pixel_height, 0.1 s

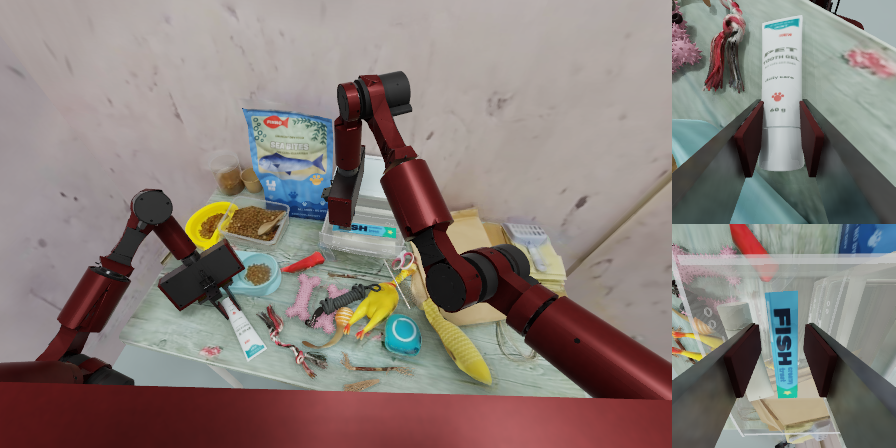R 18 561 460, 1 100 1, 21 -1 98, 35. L -254 702 307, 43 81 -40, -81 15 -56, 25. Base. Head 0 52. Camera 725, -1 78 62, 100 1 0

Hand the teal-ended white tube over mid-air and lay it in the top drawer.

R348210191501500500499 L231309023500500500494 B500500500 E500500
